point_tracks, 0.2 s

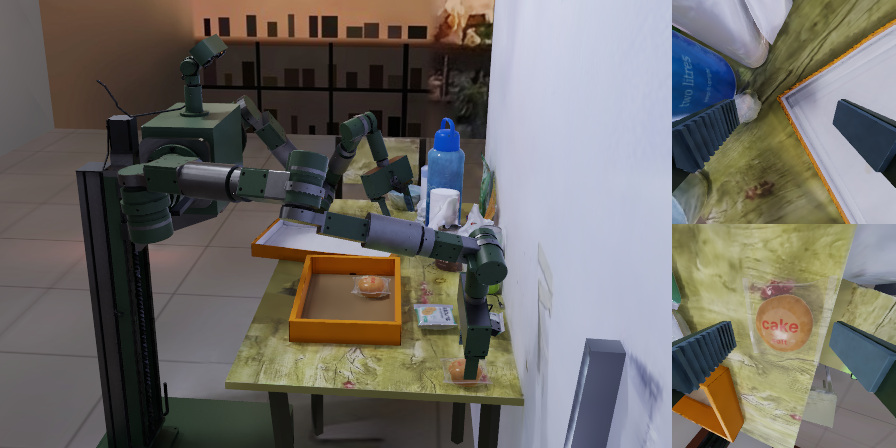R 258 258 1543, 1 80 60, -4 59 -80, 86. L 184 -31 2286, 32 91 26, -72 41 -56, 86. Camera 835, 0 -94 -34
0: (473.7, 310.8, 1.472)
1: (465.2, 336.8, 1.586)
2: (470.5, 376.4, 1.501)
10: (386.9, 174.9, 2.255)
11: (387.1, 220.7, 2.257)
12: (411.8, 205.9, 2.316)

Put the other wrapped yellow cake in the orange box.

0: (472.2, 317.0, 1.483)
1: (464.2, 342.8, 1.596)
2: (469.5, 382.1, 1.511)
10: (386.9, 174.9, 2.255)
11: (387.1, 220.8, 2.257)
12: (411.8, 205.9, 2.316)
